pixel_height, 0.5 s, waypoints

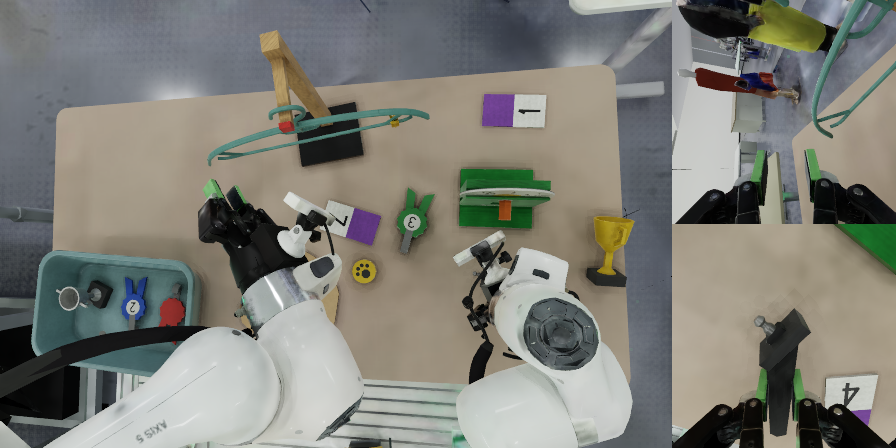R 140 811 -91, 0 100 0, 89 0 46, 23. L -274 570 80, -56 30 78, 39 92 -7, 36. Camera 860, -19 98 6, 98 19 0

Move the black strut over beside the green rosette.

R470291050500554499477 L153253270464491455501
